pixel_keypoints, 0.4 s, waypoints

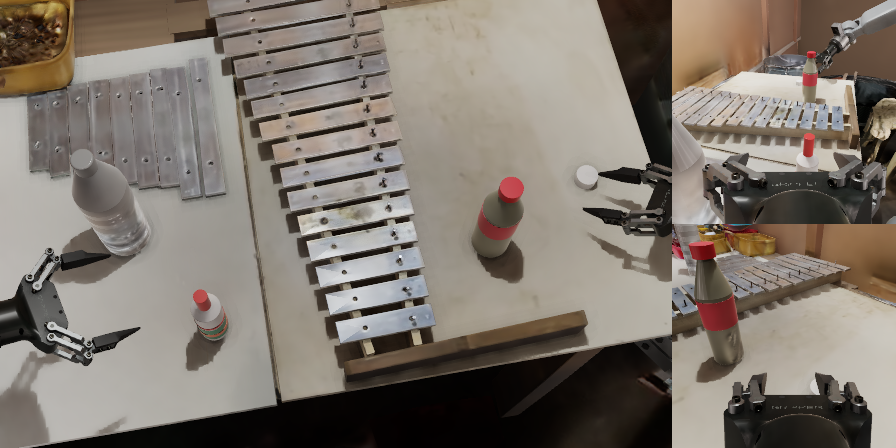R 369 -45 1181, -76 -17 63, 46 -82 33, 59. L -255 81 1012, 82 -21 53, 43 84 -34, 101. Camera 1153, 0 -37 -93

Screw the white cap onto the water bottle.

R854464512763473514783411512 L141585530254603529216479527
